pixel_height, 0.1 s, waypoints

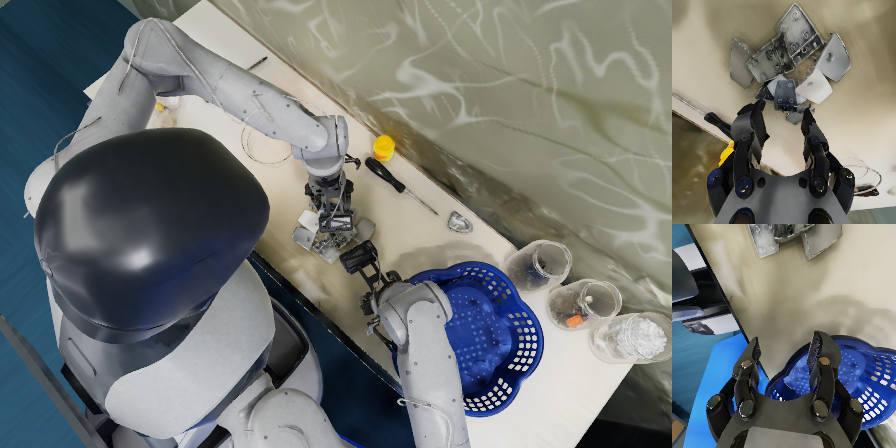R 89 1031 158, -17 94 29, 86 0 51, 67. L -11 1064 363, 9 98 -20, -99 8 -6, 45. Camera 1137, 0 96 28, 100 0 0

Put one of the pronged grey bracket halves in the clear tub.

R378292106500500500499 L331206062499500501499
